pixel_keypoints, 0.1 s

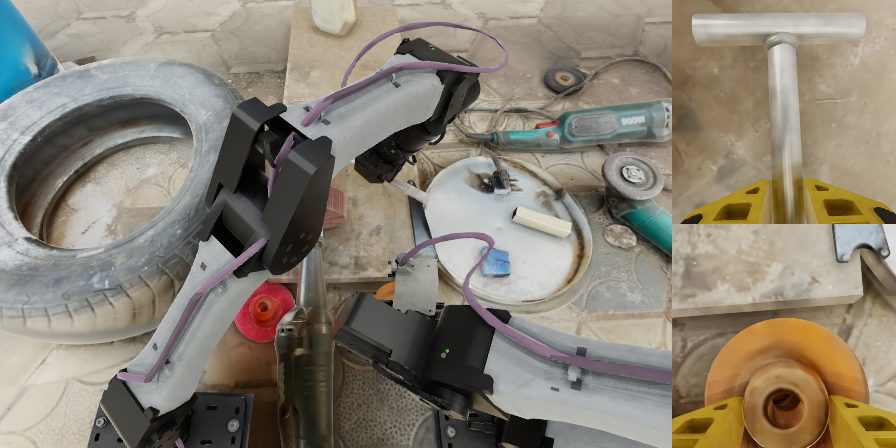R 98 130 551, 3 -6 100, 100 2 -2, 42. L 58 -101 644, -31 18 93, 56 -76 33, 16. Camera 625, -1 -48 -88

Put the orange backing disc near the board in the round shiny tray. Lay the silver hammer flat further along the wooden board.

R580676495548628496583629496 L567365483538401484531413492
